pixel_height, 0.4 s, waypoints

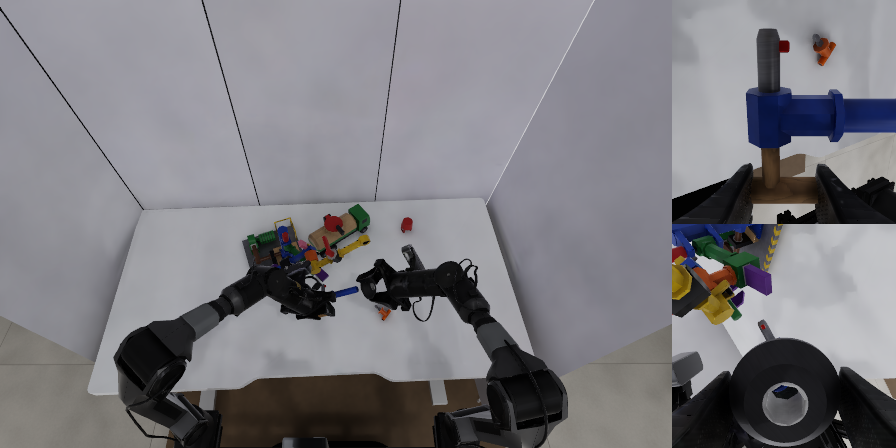R 74 843 386, -74 63 22, 50 74 -45, 56. L -34 900 346, 53 85 0, 85 -53 1, 34. Camera 1071, 0 83 56, 100 1 0

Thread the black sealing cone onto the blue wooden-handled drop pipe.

R367288232500500502459 L324312171500500500466
